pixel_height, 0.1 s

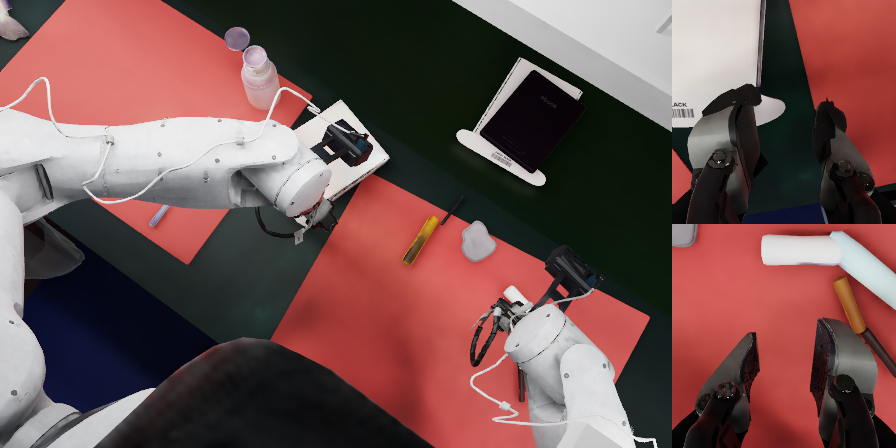R 265 945 90, 8 96 28, 72 14 -68, 34. L -28 942 254, 15 99 4, 71 -8 -70, 31. Camera 1029, 0 97 24, 100 0 0

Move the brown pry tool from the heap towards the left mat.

R534350079504511497501 L362217089497504498502
